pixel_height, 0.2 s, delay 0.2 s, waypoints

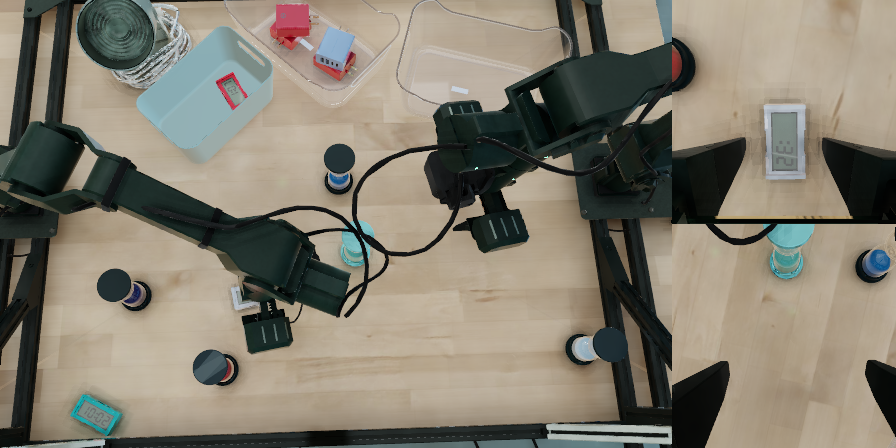R 157 737 246, -33 94 -8, -26 -1 96, 79. L -116 884 142, -20 98 -4, -21 0 98, 63. Camera 909, 1 96 27, 100 -1 0

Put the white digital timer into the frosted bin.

R452197172500499500501 L254294017500500501460
